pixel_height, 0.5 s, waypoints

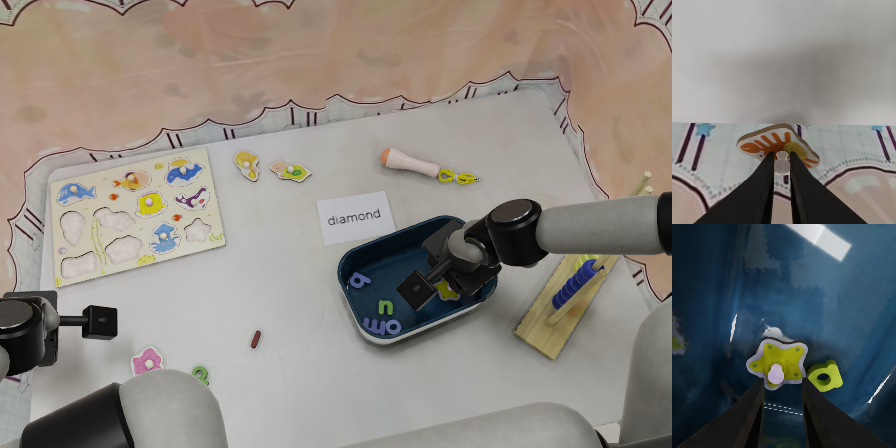R 182 835 342, 0 100 -1, -62 1 79, 24. L -434 810 225, -33 94 -5, 18 1 -98, 10. Camera 871, 0 88 47, 100 0 0

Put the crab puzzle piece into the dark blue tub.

R450280035500499500501 L034350062499499500497
